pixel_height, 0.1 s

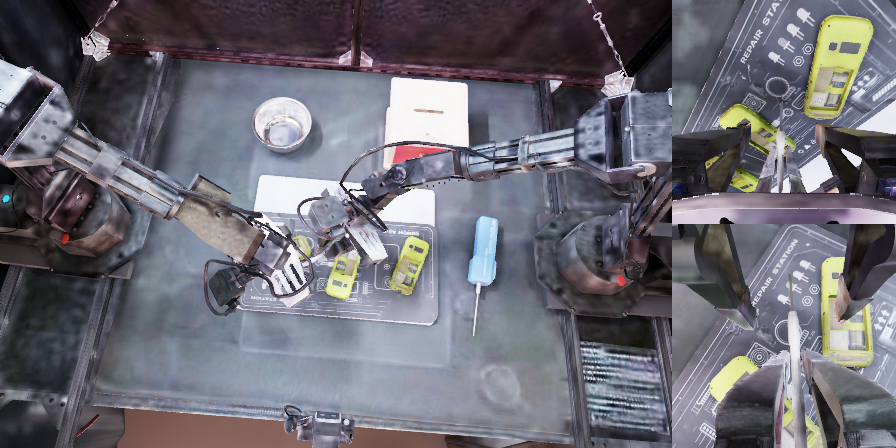R -12 790 254, -60 71 -36, -49 2 87, 7. L -45 787 239, 27 95 17, -51 -1 86, 55. Camera 865, 2 93 37, 100 -2 0

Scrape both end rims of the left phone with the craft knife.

R340248084482523492493 L293263073498502510501
